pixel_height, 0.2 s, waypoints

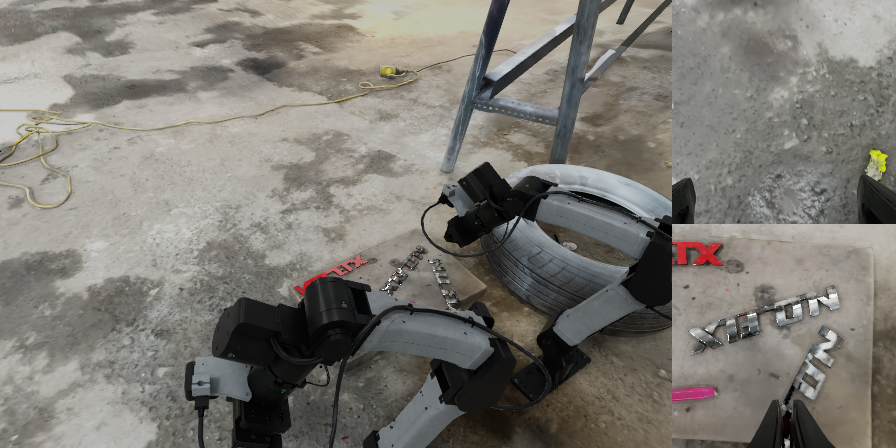R 271 701 823, -37 80 48, 80 0 61, 7. L -139 606 315, -55 83 -11, -20 0 98, 79. Camera 916, 0 63 78, 100 0 0

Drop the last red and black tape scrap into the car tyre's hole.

R483228223491530499496 L235423310500500500501
